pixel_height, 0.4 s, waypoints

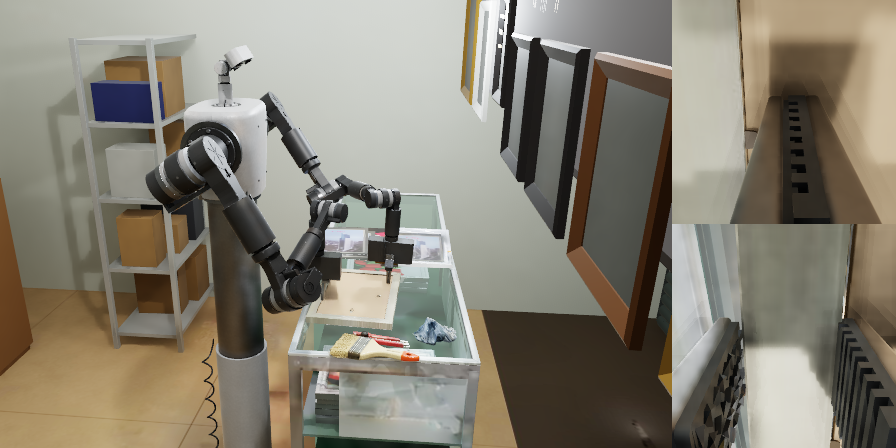R -56 846 1668, 1 100 0, 99 -1 -17, 24. L 174 846 1786, -4 100 1, -99 -4 16, 0. Camera 877, 0 34 94, 100 0 0

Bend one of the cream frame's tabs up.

R319295031499499501476 L391279032500499500500
